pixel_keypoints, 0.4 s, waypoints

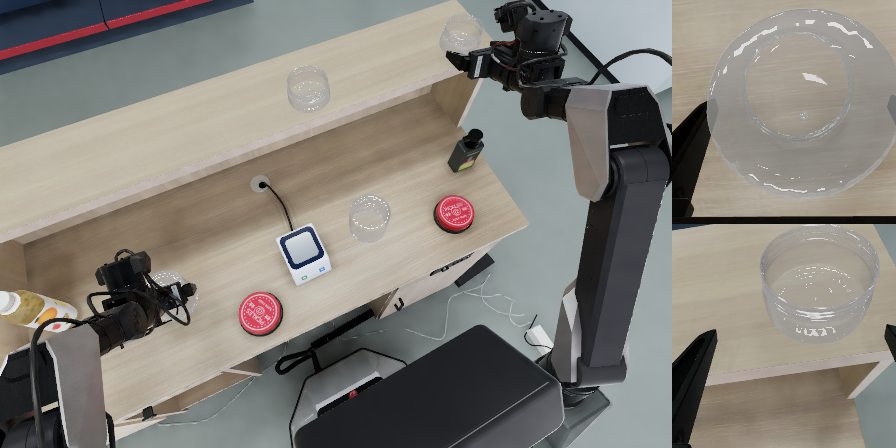R 282 -360 743, -33 -64 69, 94 -28 20, 99. L -368 156 783, -15 1 99, 94 -32 14, 105. Camera 846, 0 -41 -91

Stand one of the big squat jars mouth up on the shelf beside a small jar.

R666268475597251468644244497 L311625501349597496315615505
